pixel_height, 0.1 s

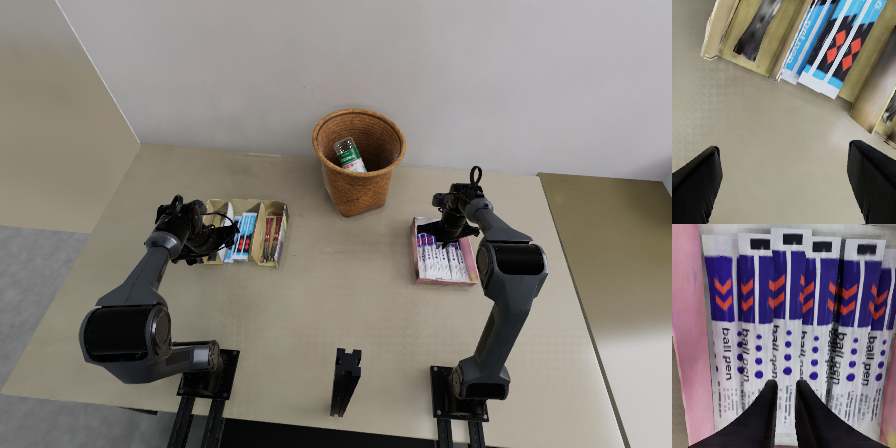R 322 850 507, 1 100 -1, 100 -1 -4, 9. L -287 780 434, 0 97 22, 87 -11 47, 69. Camera 926, 2 83 56, 100 -3 0

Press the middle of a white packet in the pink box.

R449249138513498500525 L214251147500500500501
